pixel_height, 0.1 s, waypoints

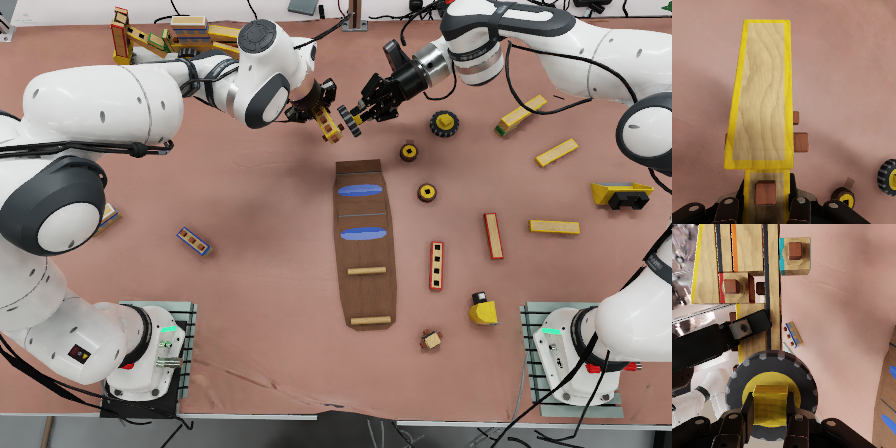R 32 844 554, -84 29 -46, 40 90 -17, 28. L -60 872 582, 25 95 20, 83 -32 46, 32. Camera 1057, -2 95 31, 100 3 0

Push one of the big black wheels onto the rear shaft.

R356117202503500497472 L321113184500499500468
